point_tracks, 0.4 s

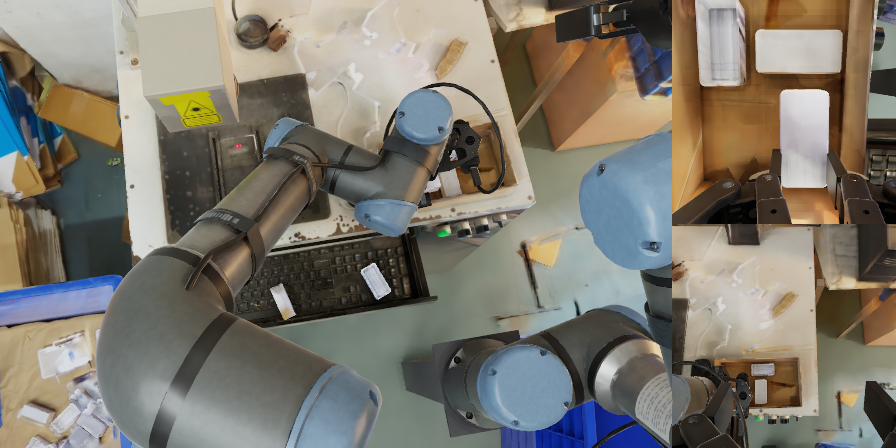R 289 -218 584, -7 -23 97, 98 -18 3, 87. L 143 -75 1003, 9 22 97, 21 95 -23, 31. Camera 1013, 0 -25 -97
0: (677.5, 5.2, 0.468)
1: (553.6, 31.9, 0.583)
2: (649.4, 15.6, 0.586)
10: (415.9, 162.8, 0.887)
11: (415.6, 196.8, 0.997)
12: (409.0, 171.3, 1.009)

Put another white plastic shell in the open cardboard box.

0: (677.5, 5.2, 0.468)
1: (553.7, 31.9, 0.583)
2: (649.5, 15.6, 0.586)
10: (413.9, 168.4, 0.913)
11: (411.9, 193.6, 1.027)
12: (409.4, 183.6, 1.032)
